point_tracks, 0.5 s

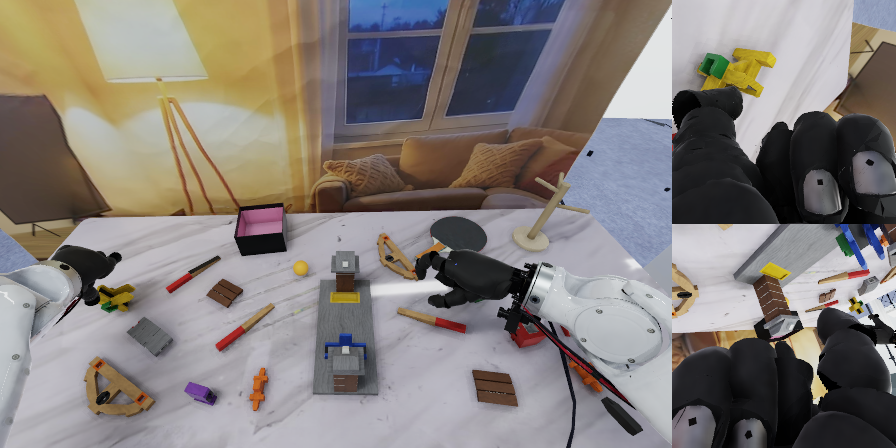R 168 115 522, -66 59 46, 19 73 -66, 34, tips -60 -109 191, -48 -153 203, -50 -116 104, -25 -109 113, -14 -106 107. L -507 120 604, -31 56 77, -23 -83 51, 37, tips -26 115 210, -12 152 212, -23 116 122, -2 109 119, 11 106 112. Camera 619, -2 -72 -69
0: (489.9, 251.2, 0.467)
1: (423.5, 275.1, 0.540)
2: (435.7, 301.5, 0.504)
3: (-0.060, -0.109, 0.191)
4: (-0.048, -0.153, 0.203)
5: (-0.050, -0.116, 0.104)
6: (-0.025, -0.109, 0.113)
7: (-0.014, -0.106, 0.107)
10: (70.2, 254.0, 0.512)
11: (95.4, 269.3, 0.619)
12: (90.0, 295.0, 0.590)
13: (-0.026, 0.115, 0.210)
14: (-0.012, 0.152, 0.212)
15: (-0.023, 0.116, 0.122)
16: (-0.002, 0.109, 0.119)
17: (0.011, 0.106, 0.112)

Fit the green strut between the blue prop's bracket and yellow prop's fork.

0: (489.8, 251.3, 0.467)
1: (423.2, 274.7, 0.540)
2: (436.0, 302.1, 0.503)
3: (-0.059, -0.109, 0.191)
4: (-0.047, -0.152, 0.202)
10: (74.5, 259.1, 0.529)
11: (98.5, 272.9, 0.636)
12: (93.3, 299.5, 0.605)
13: (-0.025, 0.115, 0.210)
14: (-0.012, 0.151, 0.212)
